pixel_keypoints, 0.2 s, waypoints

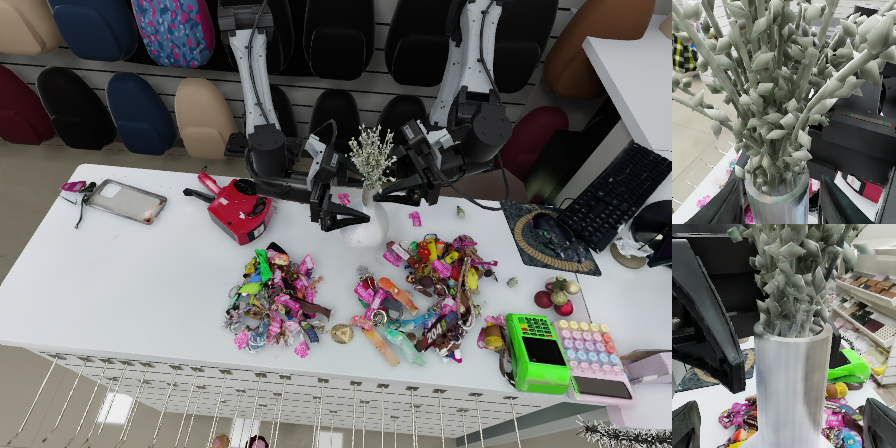R 53 -45 654, 98 18 -11, -21 81 -55, 81. L 69 -62 623, -95 31 -7, -30 -80 52, 38. Camera 748, 4 -57 -82

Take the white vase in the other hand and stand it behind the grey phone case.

R465445502535435496525496503 L608413500537429496546461504
